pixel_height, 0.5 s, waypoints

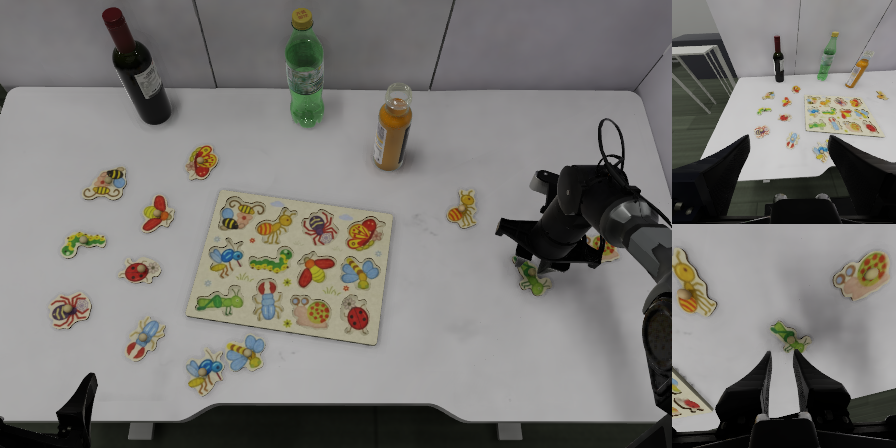R 307 792 320, -1 100 -1, 93 1 -38, 27. L -308 609 105, 3 54 84, 100 2 -5, 99. Camera 847, 1 90 43, 100 -1 0

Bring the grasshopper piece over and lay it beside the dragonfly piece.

R538261047501504499501
